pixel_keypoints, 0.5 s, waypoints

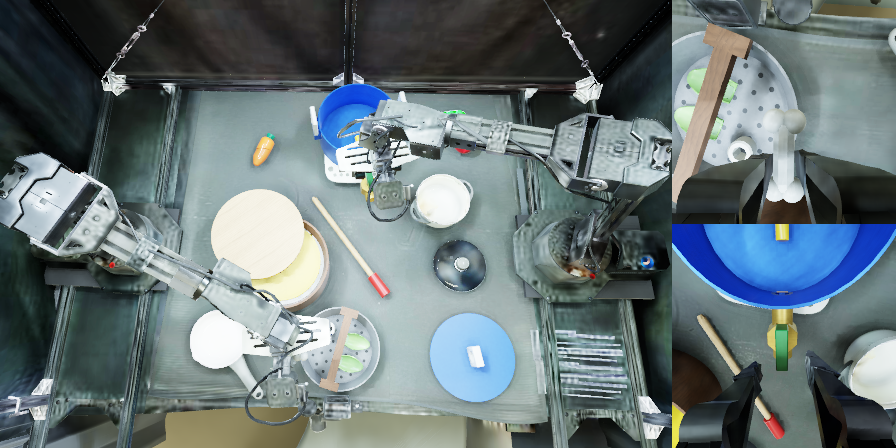R 75 -108 863, 0 29 96, 98 -17 5, 36. L -70 222 801, 14 43 89, -99 13 9, 14. Camera 924, 0 -29 -96

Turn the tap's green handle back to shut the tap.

R540392540524434535547427534 L386655502408673502418672502
